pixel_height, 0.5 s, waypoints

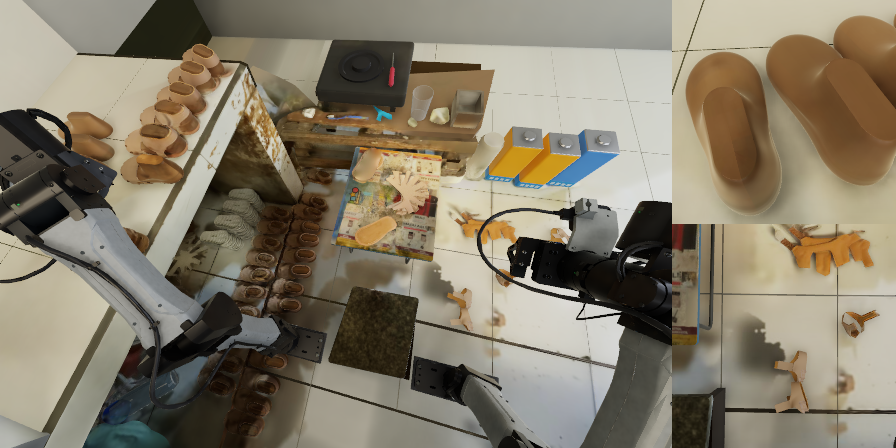R 326 480 114, 10 89 45, 97 0 -22, 98. L -536 347 209, -84 50 18, 23 4 97, 97. Camera 1036, -10 92 37, 99 11 0

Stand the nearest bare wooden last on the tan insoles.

R542257556500500500501 L050197707504486506501
